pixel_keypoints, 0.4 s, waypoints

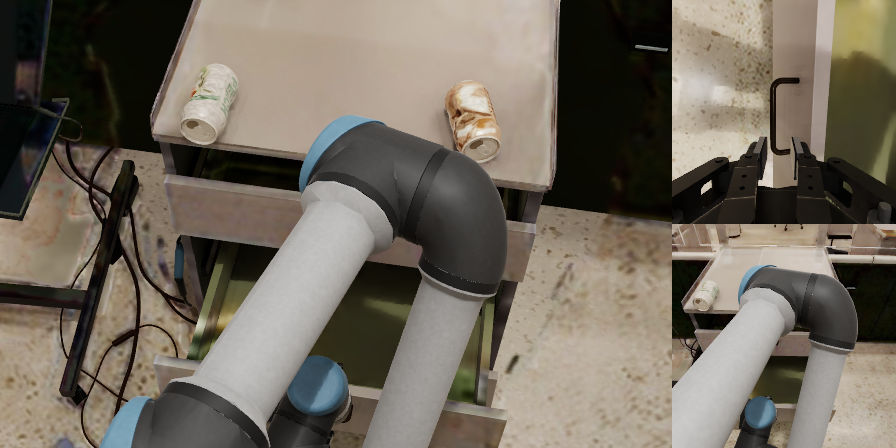R -8 293 1446, 6 31 95, 16 -94 30, 23. Camera 1764, 0 -60 -80

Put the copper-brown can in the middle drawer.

R531621404528693403534635413
